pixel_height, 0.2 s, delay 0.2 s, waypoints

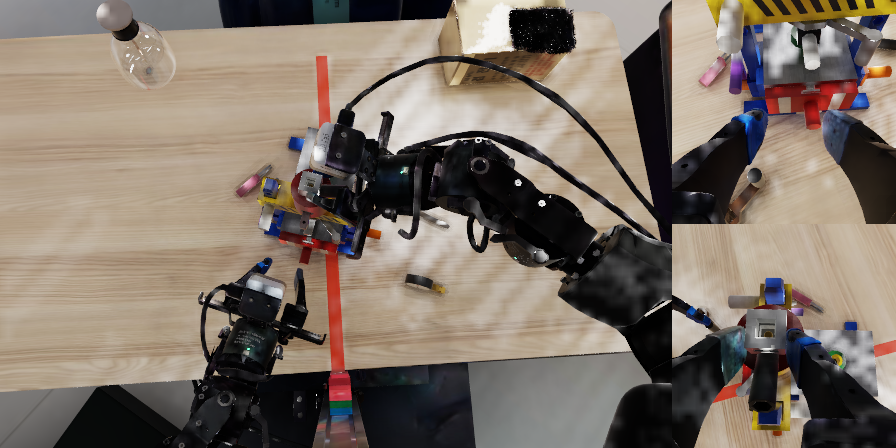R -21 536 168, -75 64 18, 24 1 97, 24. L -67 646 84, 26 46 85, 95 5 -31, 37. Camera 750, 1 98 22, 100 -1 0

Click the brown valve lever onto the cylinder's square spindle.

R316183213500499499476 L263280097475517520501
